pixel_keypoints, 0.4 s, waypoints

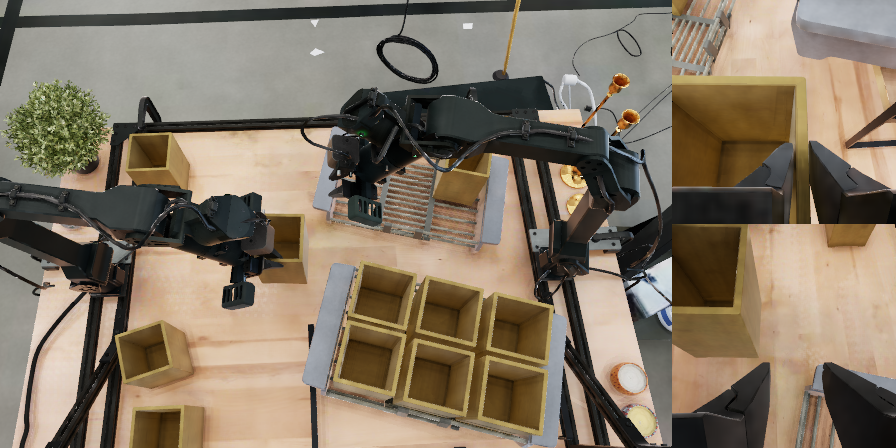R -1 -64 842, -62 30 73, -1 -93 37, 25. L -99 62 837, 65 29 70, -2 93 -37, 6. Camera 1034, 0 -36 -93

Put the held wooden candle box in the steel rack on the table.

R531405493484468492482426494 L386501504443539507444522504
